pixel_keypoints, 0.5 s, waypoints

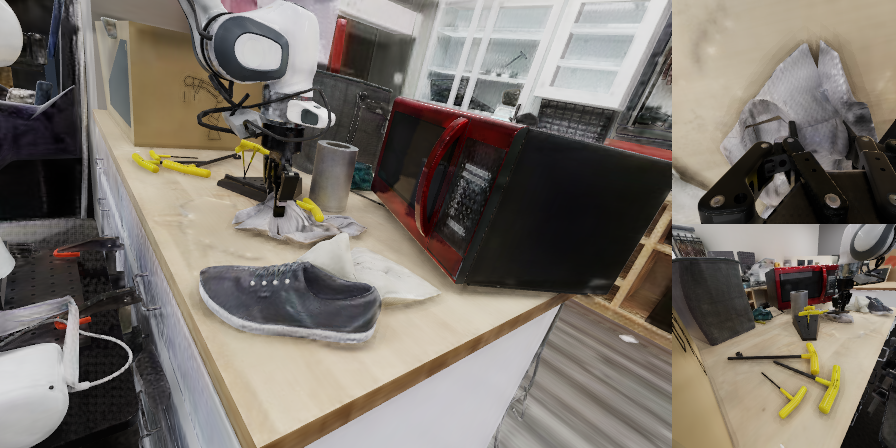R -120 -33 690, -17 91 38, -43 -41 80, 41. Camera 294, 19 -91 -37

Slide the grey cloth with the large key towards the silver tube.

R443386505445491478428460529
